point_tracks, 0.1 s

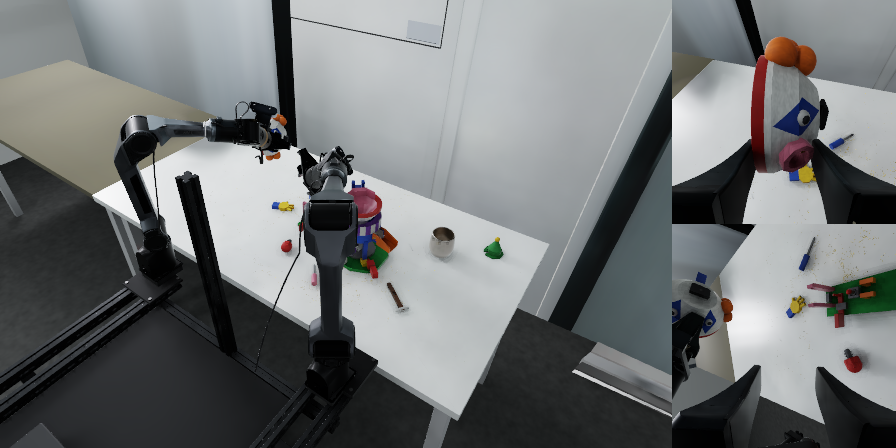R -79 -113 1241, -35 9 93, 42 90 7, 44. L -204 -250 1358, 8 -7 99, 97 25 -6, 46. Camera 948, 1 -77 -63
0: (321.3, 174.4, 1.129)
1: (302.3, 172.3, 1.239)
2: (312.3, 193.6, 1.243)
10: (258.2, 136.4, 1.238)
11: (278.9, 144.0, 1.356)
12: (257.9, 138.7, 1.360)

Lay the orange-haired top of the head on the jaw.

0: (319.6, 169.5, 1.151)
1: (297.9, 164.1, 1.254)
2: (305.7, 186.2, 1.263)
10: (254.3, 134.7, 1.224)
11: (273.7, 141.6, 1.341)
12: (256.6, 138.6, 1.345)
